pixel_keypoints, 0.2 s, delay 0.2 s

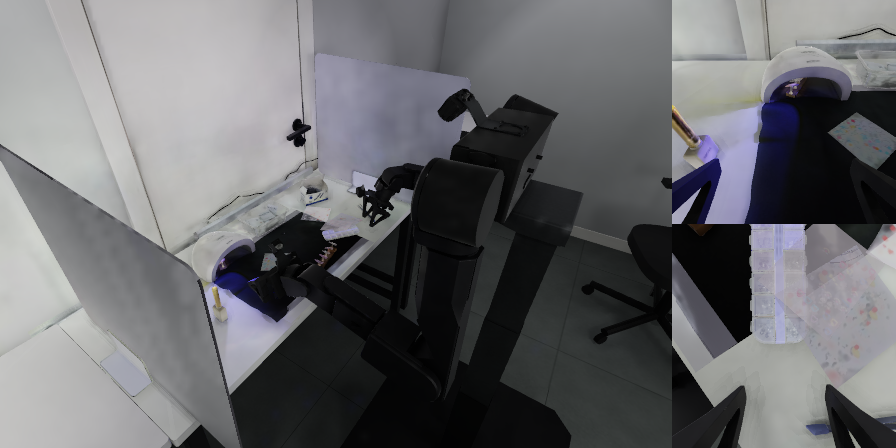R 117 -18 1303, -45 81 38, -34 -55 77, 60. L -187 133 972, -76 -1 65, 58 -45 68, 99. Camera 760, 0 -83 -56

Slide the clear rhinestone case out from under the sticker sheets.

R548459505538511500527491507 L461581500444558497415592503
